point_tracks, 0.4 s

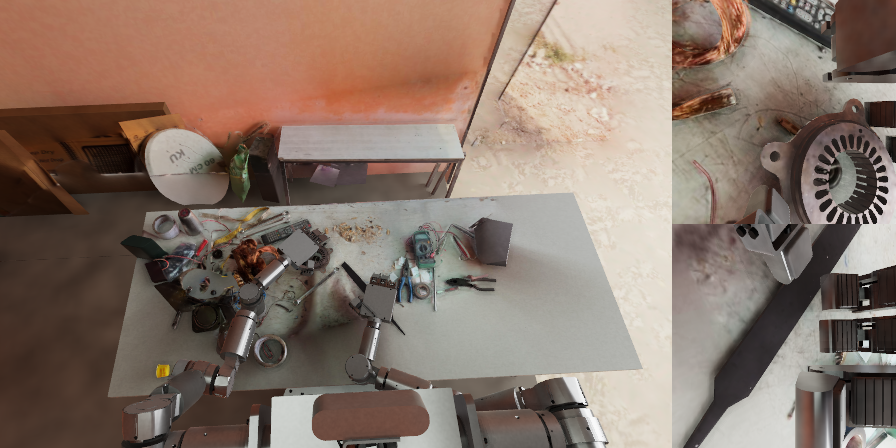R 129 247 1317, -3 27 96, -71 67 -21, 17, tips -60 -76 128, -61 -97 121, -37 -113 121, -6 -90 64. L -96 119 1367, -2 55 83, 25 -81 54, 83, tips -57 71 137, -88 181 129, -52 181 130, -11 105 32. Camera 1298, -1 -47 -88
0: (378.6, 293.0, 1.201)
1: (377.4, 292.4, 1.320)
2: (369.9, 300.1, 1.313)
3: (-0.060, -0.076, 0.128)
4: (-0.061, -0.097, 0.121)
5: (-0.037, -0.113, 0.121)
6: (-0.006, -0.090, 0.064)
10: (307.5, 240.0, 1.266)
11: (313.1, 245.2, 1.394)
12: (304.9, 270.0, 1.339)
13: (-0.057, 0.071, 0.137)
14: (-0.088, 0.181, 0.129)
15: (-0.052, 0.181, 0.130)
16: (-0.011, 0.105, 0.032)

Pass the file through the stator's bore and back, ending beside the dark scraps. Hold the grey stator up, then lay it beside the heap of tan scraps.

0: (375.6, 294.1, 1.185)
1: (376.5, 291.4, 1.307)
2: (365.3, 303.1, 1.295)
3: (-0.059, -0.069, 0.135)
4: (-0.065, -0.108, 0.131)
5: (-0.042, -0.125, 0.130)
10: (307.5, 239.9, 1.267)
11: (312.9, 245.6, 1.394)
12: (304.9, 269.6, 1.340)
15: (-0.052, 0.182, 0.130)
